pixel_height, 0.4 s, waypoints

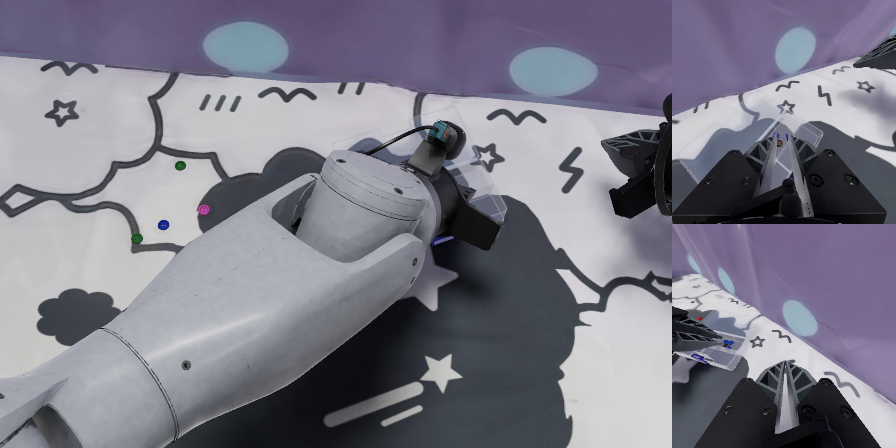R 251 770 516, -45 62 65, 82 0 57, 0. L 105 811 491, 36 72 59, 85 0 -52, 13. Camera 842, 0 87 49, 100 0 0

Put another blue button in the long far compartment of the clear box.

R611145072500500500500 L400185050499499500506
